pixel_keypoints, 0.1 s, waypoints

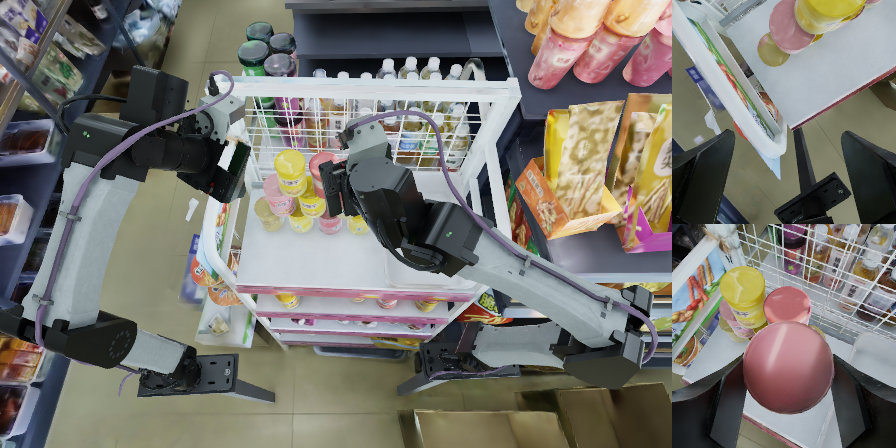R 17 -82 654, -38 -62 69, 91 -36 18, 63. L -207 -84 682, 35 -6 93, 82 50 -28, 86. Camera 896, -1 -46 -89

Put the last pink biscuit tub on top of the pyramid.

R517458474465418477502390477 L322437498395454508345420497
